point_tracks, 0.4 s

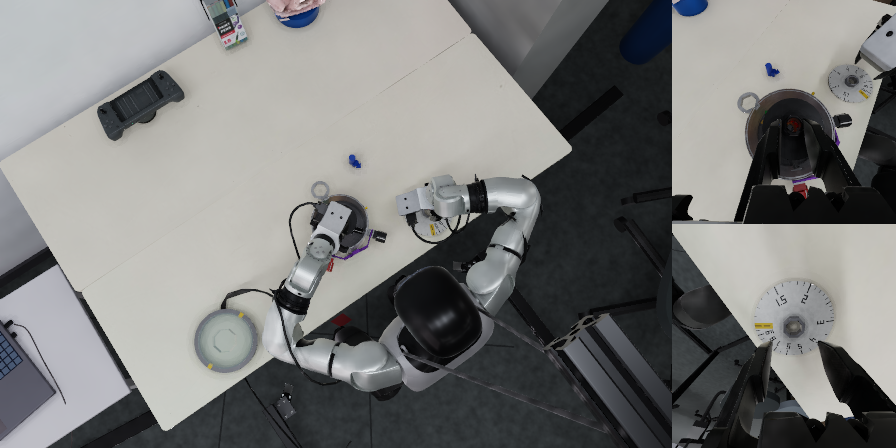R 226 -40 1410, 1 20 98, -17 -96 20, 47. L 9 -8 1329, 33 -48 81, 89 44 -11, 22. Camera 1440, -1 -20 -98
0: (439.8, 194.2, 1.293)
1: (434.9, 220.7, 1.403)
2: (429.0, 193.4, 1.417)
10: (321.1, 247.8, 1.232)
11: (348.4, 224.3, 1.327)
12: (331.6, 216.1, 1.331)

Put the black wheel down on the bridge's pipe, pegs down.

0: (439.8, 193.8, 1.293)
1: (434.7, 220.1, 1.404)
2: (429.0, 193.0, 1.417)
10: (319.7, 247.0, 1.235)
11: (345.3, 222.8, 1.331)
12: (333.0, 216.6, 1.334)
